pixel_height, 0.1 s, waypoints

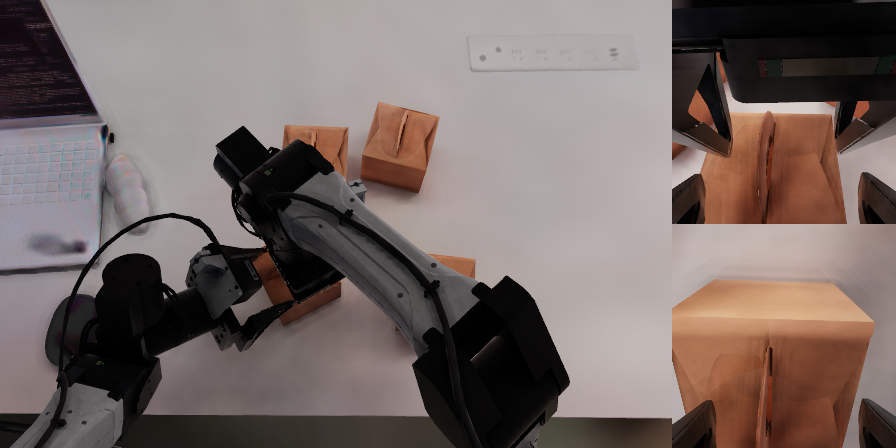R -47 717 217, -1 100 -2, 51 -1 -86, 71. L -86 705 194, 79 38 48, 52 2 -86, 77. Camera 825, 0 93 36, 100 0 0

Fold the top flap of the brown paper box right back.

R302265108501500500516 L269279118502500501499
